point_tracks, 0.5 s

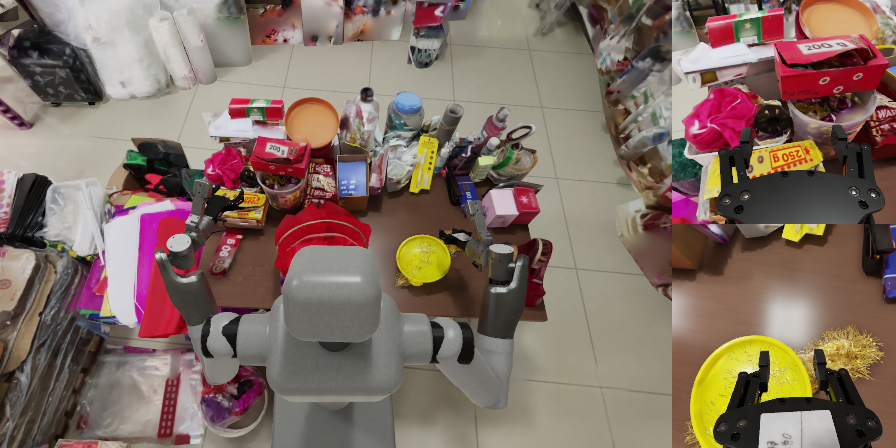R 359 27 1215, -24 -30 92, 97 -12 22, 39. L -323 -99 1153, 28 -68 67, 96 27 -13, 70. Camera 1239, 1 -47 -88
0: (470.8, 245.7, 1.104)
1: (440.8, 233.7, 1.208)
2: (457.6, 231.3, 1.221)
10: (208.8, 217.9, 1.072)
11: (242.7, 194.9, 1.148)
12: (215.2, 187.3, 1.159)

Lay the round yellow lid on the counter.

0: (471.7, 250.9, 1.117)
1: (443.6, 244.4, 1.227)
2: (457.4, 242.8, 1.238)
